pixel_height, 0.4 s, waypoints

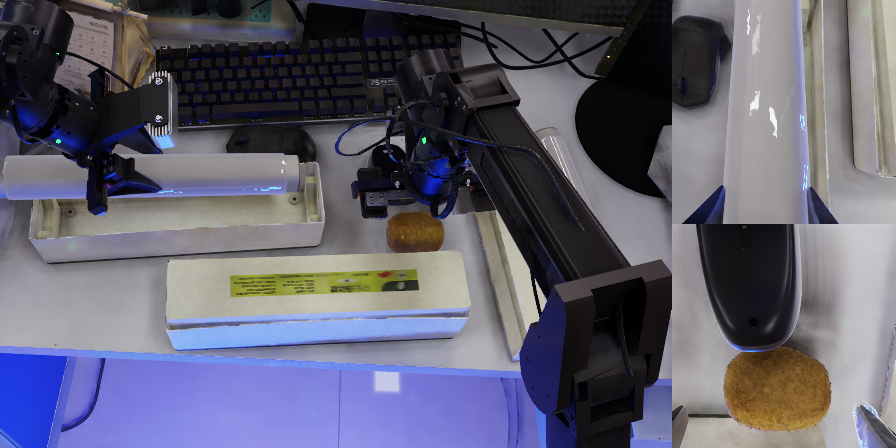R 163 772 461, -1 99 12, 99 -1 12, 85. L -147 717 469, 61 79 10, 12 3 -99, 41. Camera 848, 7 87 49, 100 -8 0

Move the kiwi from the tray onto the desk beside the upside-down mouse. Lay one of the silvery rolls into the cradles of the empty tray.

R423206092501500500501 L151172131498501497459
